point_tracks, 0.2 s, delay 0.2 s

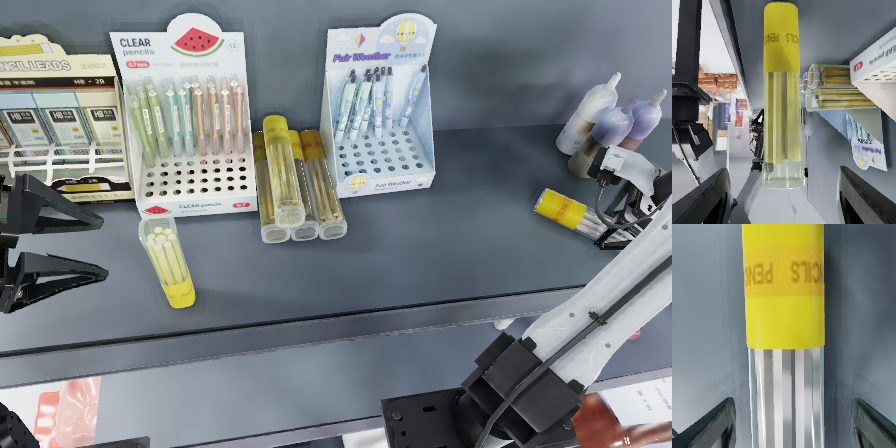R 398 4 688, -35 42 84, 52 -66 54, 64. L -239 24 457, 75 13 65, -32 -79 52, 60. Camera 546, 8 -57 -82
0: (689.7, 187.0, 0.588)
1: (603.1, 246.7, 0.665)
2: (615.0, 208.3, 0.711)
10: (-73.9, 233.9, 0.379)
11: (87.2, 216.4, 0.478)
12: (90.8, 284.0, 0.436)

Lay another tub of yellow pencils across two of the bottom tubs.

0: (685.5, 189.8, 0.593)
1: (601.2, 249.4, 0.671)
2: (612.8, 211.2, 0.716)
10: (-74.0, 233.8, 0.379)
11: (87.2, 216.2, 0.478)
12: (90.8, 284.1, 0.436)
